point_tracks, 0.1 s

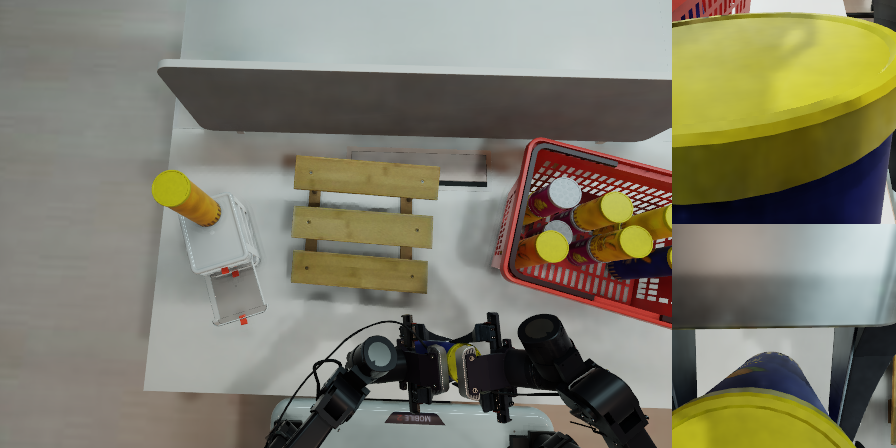R 217 246 731, -65 17 74, -3 -98 20, 67. L 208 256 777, 94 2 33, 4 98 -20, 67. Camera 1079, -1 -19 -98
0: (525.4, 368.2, 0.642)
1: (460.6, 388.2, 0.722)
2: (456.3, 337.1, 0.739)
10: (389.0, 365.0, 0.738)
11: (448.6, 383.7, 0.769)
12: (444.0, 335.8, 0.786)

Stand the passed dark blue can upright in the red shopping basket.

0: (525.4, 368.2, 0.642)
1: (459.6, 375.7, 0.726)
2: (457.3, 349.1, 0.735)
10: (389.2, 365.7, 0.738)
11: (449.6, 389.8, 0.766)
12: (443.6, 330.2, 0.787)
